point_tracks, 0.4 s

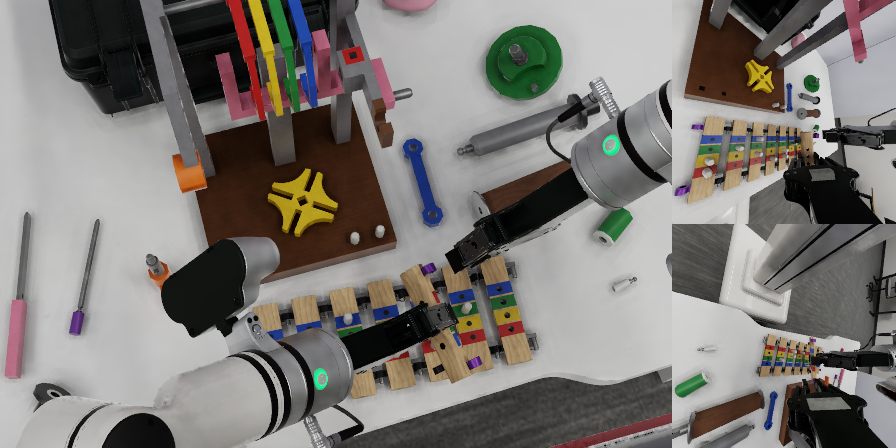R 111 25 746, -58 44 69, -69 18 -70, 18. L 79 84 756, 65 -14 75, 64 -44 -63, 23. Camera 822, 0 -34 -94
0: (582.7, 185.4, 0.663)
1: (484.5, 249.3, 0.759)
2: (457.0, 258.7, 0.732)
10: (337.4, 360.7, 0.666)
11: (448.6, 314.5, 0.743)
12: (412.7, 333.7, 0.770)

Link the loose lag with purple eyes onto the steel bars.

0: (582.7, 185.2, 0.663)
1: (484.4, 249.3, 0.759)
2: (457.0, 258.6, 0.732)
10: (345.6, 358.4, 0.669)
11: (451.9, 314.3, 0.748)
12: (428.1, 327.4, 0.767)
